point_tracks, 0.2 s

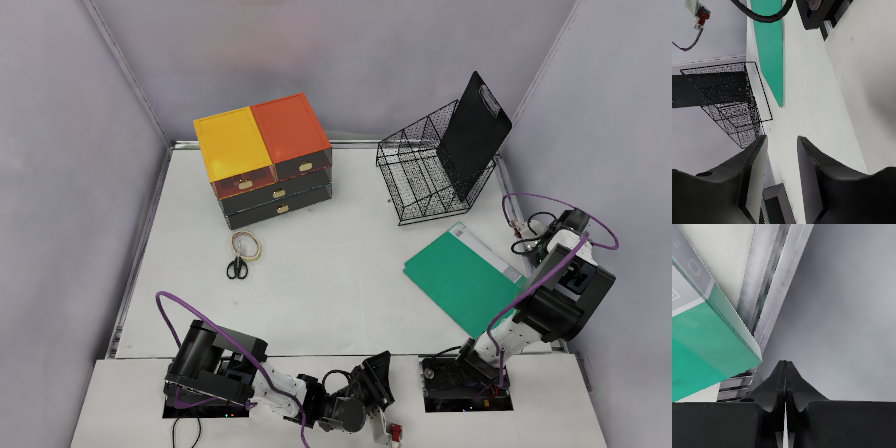R 569 145 983, 33 36 87, 86 -50 -12, 0. L 111 312 852, 82 -22 54, -27 68 68, 23. Camera 970, 0 -53 -85
0: (560.8, 267.4, 0.878)
1: (548.5, 280.8, 0.984)
2: (555.5, 277.1, 0.982)
10: (342.3, 384.1, 0.788)
11: (381.4, 364.7, 0.867)
12: (388.1, 356.5, 0.837)

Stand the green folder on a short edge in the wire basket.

0: (557.6, 269.8, 0.891)
1: (545.7, 282.6, 0.997)
2: (552.6, 279.0, 0.995)
10: (342.3, 384.1, 0.788)
11: (381.4, 364.8, 0.867)
12: (388.2, 356.4, 0.837)
